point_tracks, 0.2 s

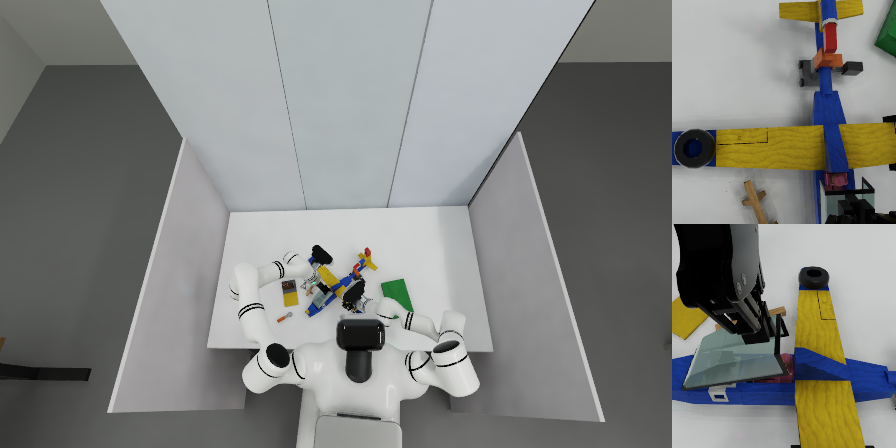R 58 316 1472, -31 7 95, 75 -60 29, 48. L -46 270 1446, 27 46 85, 65 57 -51, 9. Camera 1522, -2 -46 -89
0: (360.7, 303.5, 1.358)
1: (343.9, 304.8, 1.462)
2: (355.8, 294.1, 1.482)
10: (315.5, 280.3, 1.344)
11: (327.0, 292.0, 1.438)
12: (322.5, 287.3, 1.453)

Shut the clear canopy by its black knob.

0: (360.7, 303.6, 1.358)
1: (347.8, 301.4, 1.469)
2: (352.0, 297.7, 1.476)
10: (319.4, 278.5, 1.356)
11: (329.0, 291.4, 1.450)
12: (324.8, 287.1, 1.464)
